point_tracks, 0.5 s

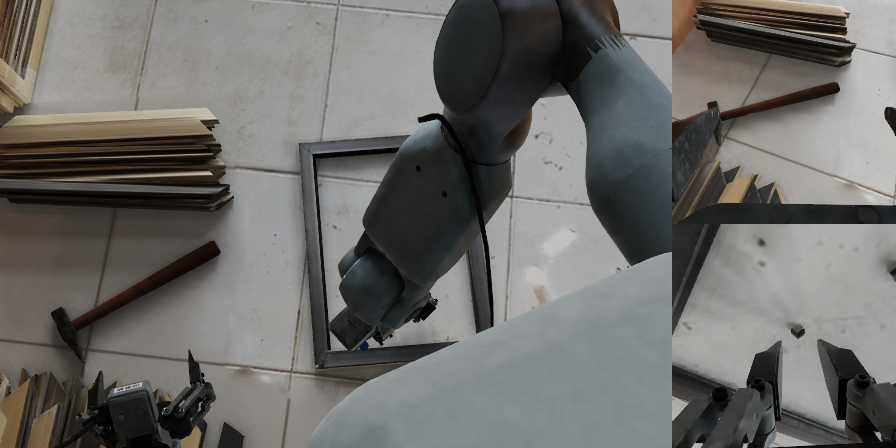R 113 97 1203, 21 10 97, -67 -71 22, 25. L -220 159 965, -20 -58 79, 97 -23 7, 101. Camera 1204, 0 -29 -96
0: (403.7, 289.3, 1.086)
1: (425.3, 303.0, 1.198)
2: (403.8, 280.4, 1.208)
10: (147.9, 443.5, 0.871)
11: (197.5, 348.7, 0.970)
12: (93.7, 374.1, 0.961)

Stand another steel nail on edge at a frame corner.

0: (400.7, 289.2, 1.099)
1: (417.1, 299.2, 1.212)
2: (408.7, 288.3, 1.217)
